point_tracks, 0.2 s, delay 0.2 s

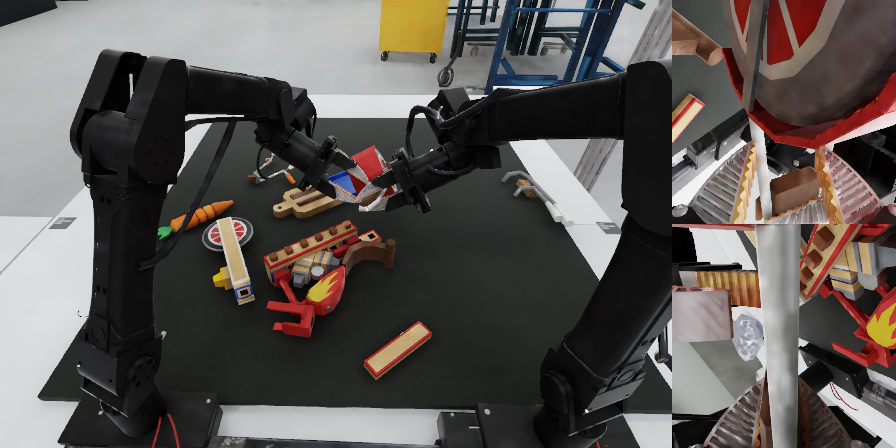R 52 -38 598, -87 40 29, 46 87 17, 13. L 36 -64 643, 84 53 5, 52 -80 -30, 30. Camera 566, -1 -75 -66
0: (436.3, 168.7, 0.564)
1: (363.0, 192.6, 0.595)
2: (371.8, 209.9, 0.601)
10: (299.0, 151.2, 0.637)
11: (364.2, 176.2, 0.636)
12: (349.0, 199.5, 0.651)

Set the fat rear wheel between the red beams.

0: (436.4, 168.1, 0.565)
1: (364.8, 195.1, 0.597)
2: (370.2, 205.8, 0.601)
10: (279.8, 145.5, 0.638)
11: (344.1, 172.1, 0.638)
12: (328.7, 195.2, 0.651)
